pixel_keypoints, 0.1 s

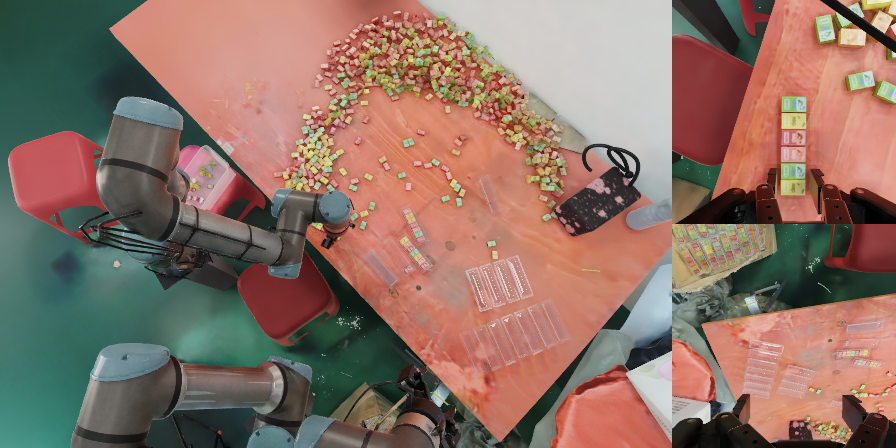R 196 328 855, 39 -5 92, -56 -81 19, 88. L 1 29 1338, 1 23 97, 48 -85 20, 35. Camera 1329, 0 -23 -97

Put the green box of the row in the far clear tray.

L500501502501510499499518504
